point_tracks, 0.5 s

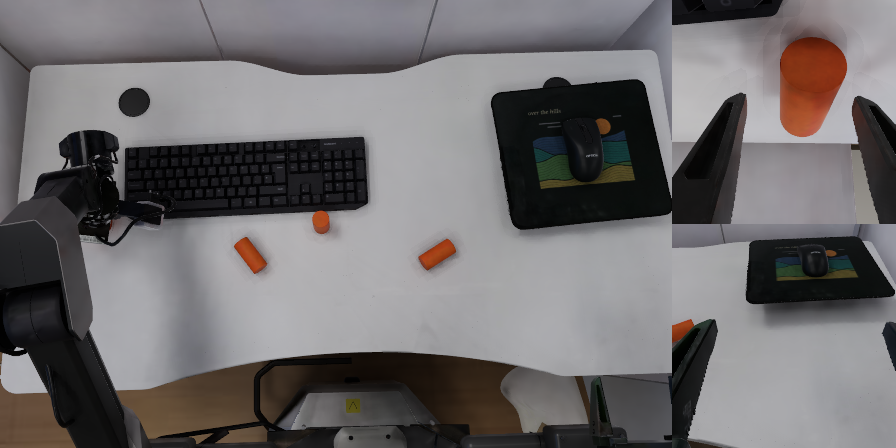R 384 210 691, -2 -95 32, 100 -2 2, 92. L -419 -11 935, -43 14 89, -6 98 -19, 54. Camera 945, 0 -21 -98
0: (656.2, 491.6, 0.652)
1: (592.9, 388.9, 0.690)
2: (679.6, 387.0, 0.692)
10: (96.0, 205.8, 0.828)
11: (90.8, 239.0, 0.928)
12: (97.2, 197.2, 0.942)

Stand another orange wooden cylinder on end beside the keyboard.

10: (94.8, 208.5, 0.842)
11: (92.0, 231.0, 0.946)
12: (94.9, 211.9, 0.953)
